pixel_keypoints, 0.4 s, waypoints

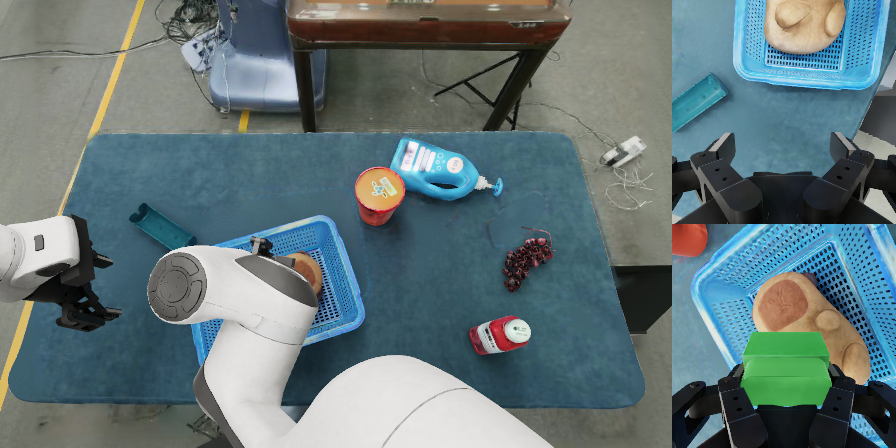R -136 98 685, 8 11 99, -18 98 -9, 59. L -379 108 602, 15 33 93, 38 85 -36, 85. Camera 859, -2 -39 -92

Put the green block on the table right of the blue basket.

R515559494513560492509591487 L212574500281640500271554500
